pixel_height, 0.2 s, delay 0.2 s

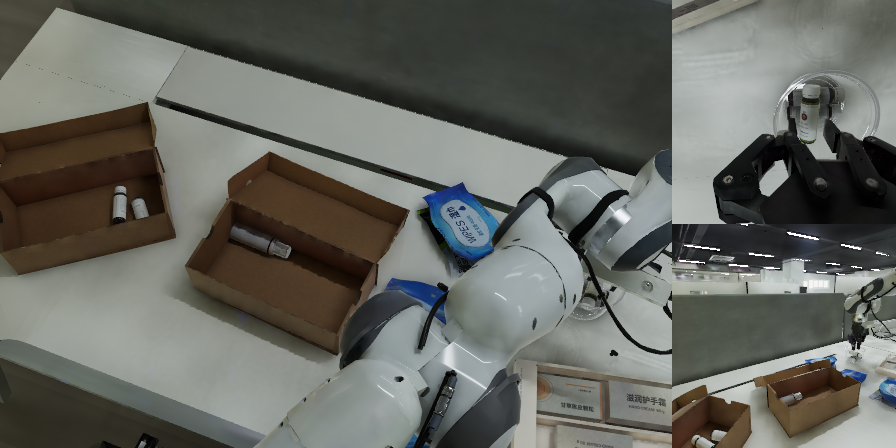R 461 1180 578, 1 100 1, -88 0 47, 33. Camera 1253, 0 86 50, 100 0 0

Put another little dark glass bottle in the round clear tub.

R593265127499500501501
